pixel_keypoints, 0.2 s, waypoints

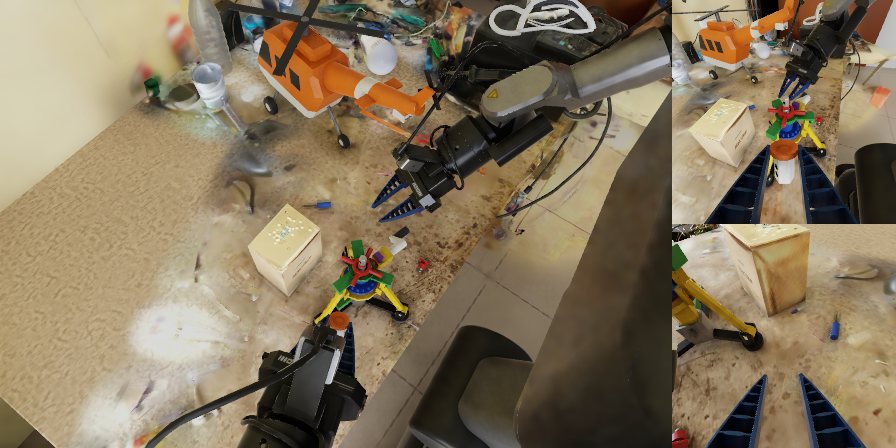R 87 -25 792, -73 57 38, -35 -79 50, 31. L 1 135 534, 31 -59 75, 94 29 -16, 26. Camera 733, 0 -48 -88

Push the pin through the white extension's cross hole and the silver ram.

R574434540520481540517454535 L466784500507659504493652496
